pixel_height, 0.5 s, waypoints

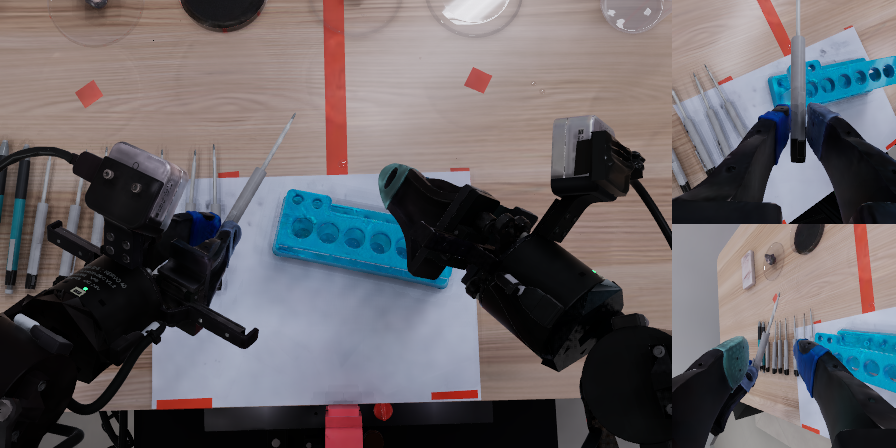R 48 495 93, -60 49 63, 60 80 -5, 29. L -80 547 69, 49 71 50, 85 -28 -44, 9. Camera 698, 0 99 13, 100 0 0

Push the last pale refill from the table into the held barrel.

R452197201527483468501 L229247106508466519491
